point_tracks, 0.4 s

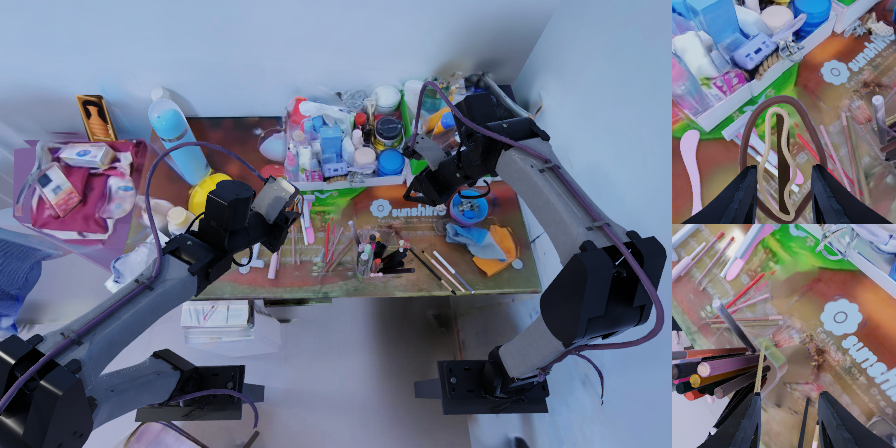R 156 -65 758, -53 26 80, 60 -55 58, 29. L -95 -24 757, 52 -29 80, 76 58 -28, 27. Camera 854, 0 -42 -91
0: (460.7, 169.3, 0.661)
1: (407.3, 198.1, 0.744)
2: (419.0, 185.9, 0.772)
10: (246.6, 230.6, 0.661)
11: (297.5, 219.0, 0.751)
12: (280.6, 205.7, 0.764)

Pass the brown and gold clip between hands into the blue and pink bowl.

0: (438.9, 171.6, 0.640)
1: (377.3, 191.8, 0.708)
2: (389.9, 181.9, 0.740)
10: (264.5, 231.3, 0.680)
11: (314.0, 208.0, 0.753)
12: (301.9, 198.3, 0.762)
